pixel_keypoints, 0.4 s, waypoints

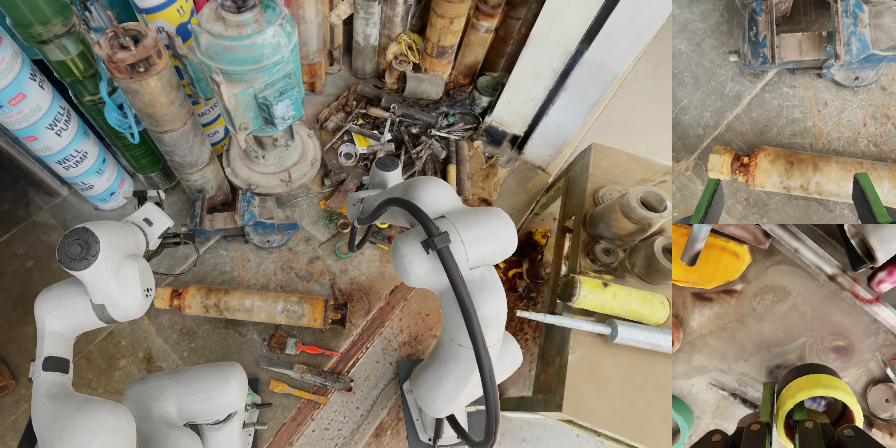R 145 -5 1311, 1 48 88, 99 -15 7, 10. L -409 39 910, -3 0 100, 100 -7 3, 85. Camera 1213, -2 -48 -88

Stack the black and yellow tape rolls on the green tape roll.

R526486481521512482526511482 L313527500359521500313526500
